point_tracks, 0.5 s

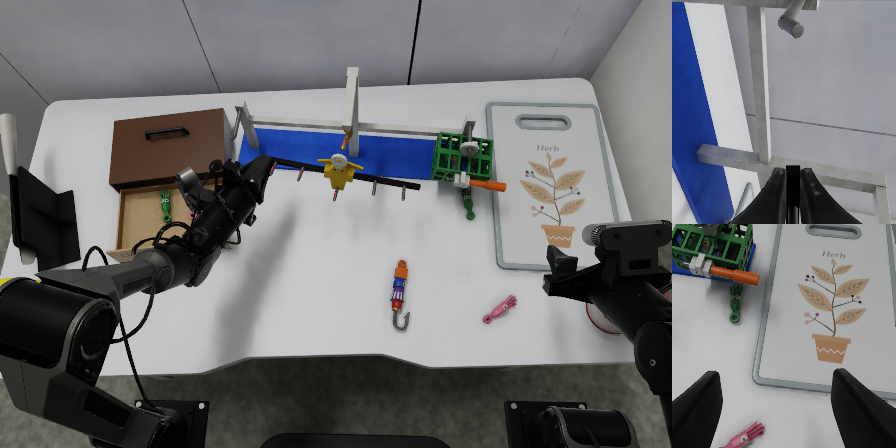R 327 39 644, -2 -41 91, 100 -8 -1, 59. L -122 -100 797, 44 -75 50, -4 -57 -82, 7. Camera 844, -4 -40 -92
0: (629.8, 303.0, 0.535)
1: (548.8, 255.2, 0.645)
2: (607.2, 250.6, 0.644)
10: (222.7, 217.5, 0.737)
11: (261.6, 158.9, 0.786)
12: (264.3, 169.8, 0.808)

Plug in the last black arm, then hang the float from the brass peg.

0: (629.8, 303.0, 0.535)
1: (548.4, 255.3, 0.645)
2: (607.5, 250.6, 0.644)
10: (225.0, 212.9, 0.739)
11: (263.7, 155.2, 0.788)
12: (265.9, 163.2, 0.805)
